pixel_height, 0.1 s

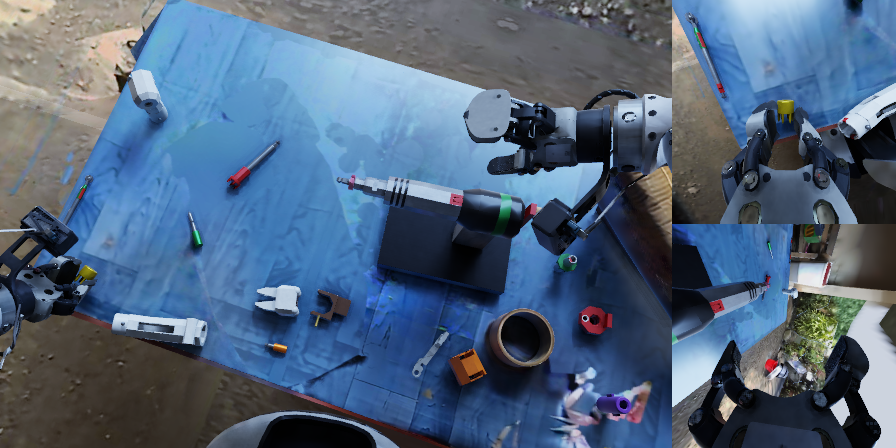R 165 577 286, -88 45 14, -44 -90 8, 119. L -398 819 172, 28 86 42, 83 0 -56, 21. Camera 857, 0 95 31, 100 0 0

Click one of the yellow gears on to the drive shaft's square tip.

R474145280500500500501 L109265061507509496479
